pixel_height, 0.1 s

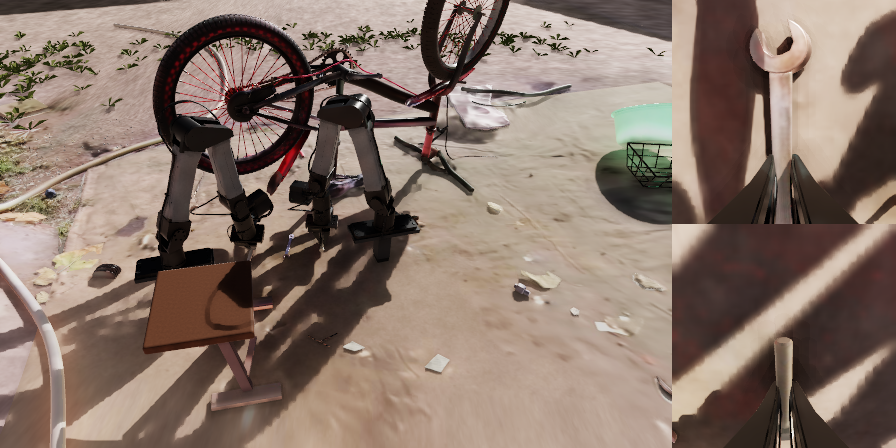R -47 930 1141, 0 100 -1, 100 0 -7, 9. L -281 935 1121, 1 94 35, 100 0 -5, 13. Camera 951, 0 60 80, 100 0 0

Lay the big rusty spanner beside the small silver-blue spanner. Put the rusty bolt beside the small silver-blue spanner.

R322241022500499500491 L252246017501500500487
